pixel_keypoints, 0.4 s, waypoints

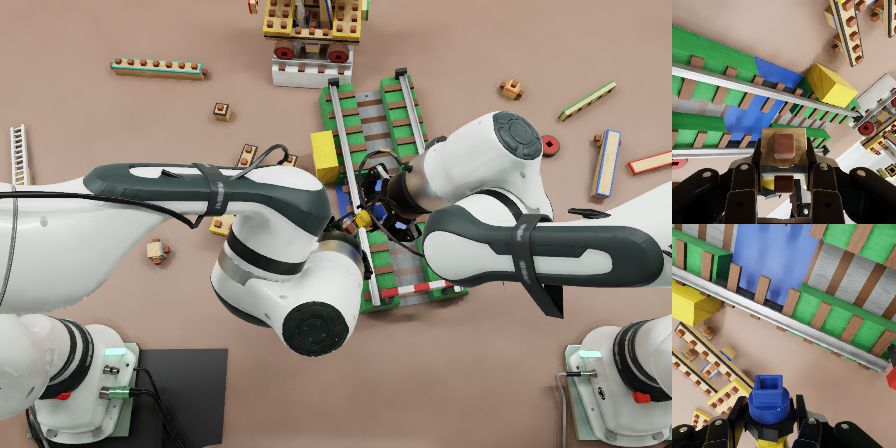R 60 -13 881, -44 26 86, 47 88 -2, 45. L 15 13 857, 11 -29 95, -64 -75 -15, 32. Camera 1035, -1 -35 -94

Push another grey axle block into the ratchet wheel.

R570457501530479500536497501 L505549491509508495516520489
